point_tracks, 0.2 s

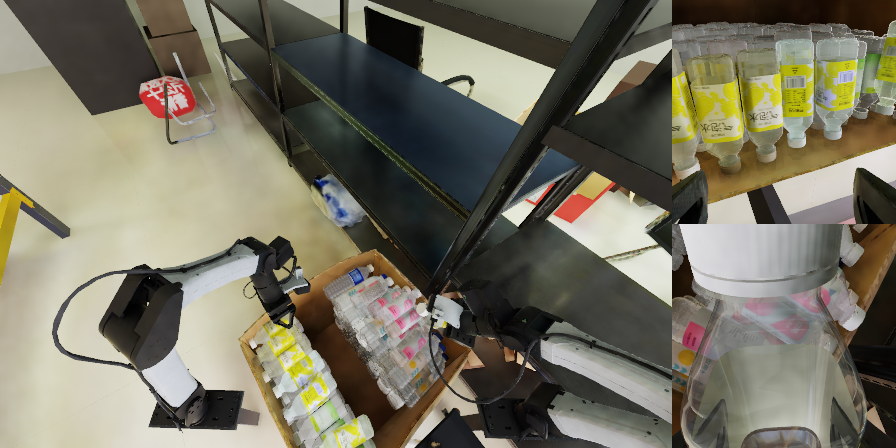R 291 264 723, -32 28 91, 38 -84 39, 52. L -148 258 745, 23 82 53, 55 34 -76, 72. Camera 791, -1 -62 -78
0: (477.6, 323.2, 0.614)
1: (439.3, 333.6, 0.709)
2: (445.1, 307.8, 0.737)
10: (268.0, 286.3, 0.681)
11: (290.3, 326.1, 0.709)
12: (277.3, 306.2, 0.780)

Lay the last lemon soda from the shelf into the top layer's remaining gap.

0: (447.8, 324.2, 0.589)
1: (418.1, 335.1, 0.686)
2: (419.4, 315.2, 0.707)
10: (267.9, 286.2, 0.681)
11: (290.3, 326.1, 0.709)
12: (277.3, 306.1, 0.780)
